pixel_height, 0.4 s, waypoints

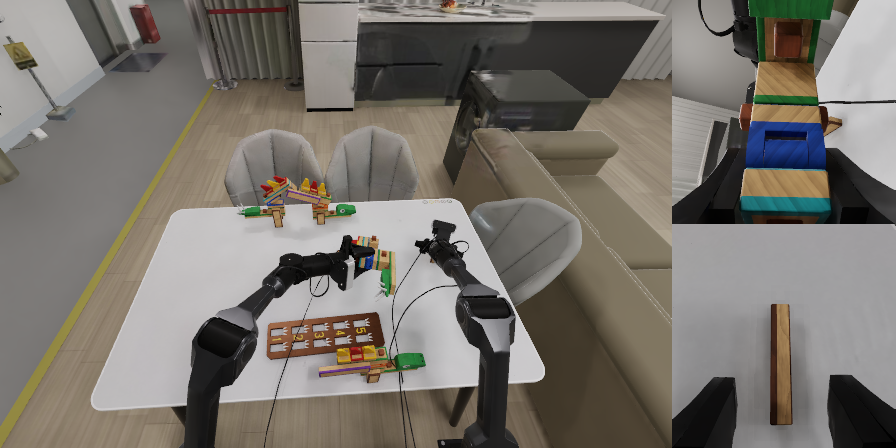R 358 833 675, 26 71 65, 93 -1 -36, 46. L 94 680 515, 93 21 30, -9 93 -35, 31. Camera 907, 0 72 69, 100 0 0

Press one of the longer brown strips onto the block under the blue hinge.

R436252048501499500499 L369258227500500500469
